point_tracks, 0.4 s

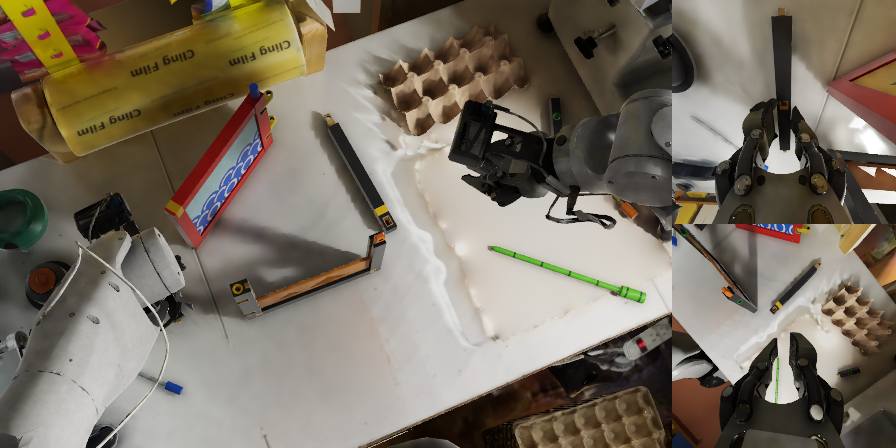R 171 -64 932, -61 5 79, 30 -91 29, 15. L -259 77 1058, -13 8 99, 87 -47 15, 17. Camera 1063, 0 -30 -95
0: (550.7, 162.1, 0.837)
1: (467.5, 185.6, 0.927)
2: (474.4, 160.9, 0.937)
10: (146.1, 277.1, 0.939)
11: (168.0, 271.4, 1.061)
12: (144.4, 283.9, 1.055)

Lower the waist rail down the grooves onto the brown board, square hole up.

0: (550.8, 162.0, 0.837)
1: (467.6, 185.7, 0.926)
2: (474.4, 160.8, 0.937)
10: (142.2, 273.6, 0.924)
11: (160.2, 270.3, 1.044)
12: (145.5, 278.1, 1.041)
